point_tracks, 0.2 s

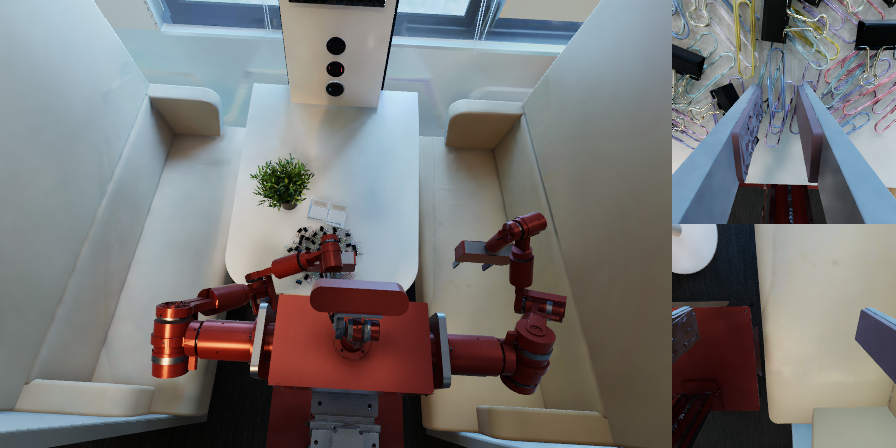R 456 144 1186, -2 41 91, 100 8 -2, 94. L -22 183 1239, -1 45 89, 100 0 1, 20. Camera 1201, 2 -45 -89
0: (483.7, 254.3, 1.077)
1: (452.8, 264.8, 1.187)
2: (486.3, 267.4, 1.185)
10: (329.8, 263.3, 1.133)
11: (335.5, 275.1, 1.240)
12: (324.4, 275.1, 1.239)

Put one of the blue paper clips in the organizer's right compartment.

0: (483.7, 254.4, 1.077)
1: (452.8, 264.9, 1.187)
2: (486.3, 267.5, 1.185)
10: (329.8, 263.3, 1.132)
11: (335.3, 275.1, 1.240)
12: (324.4, 275.1, 1.239)
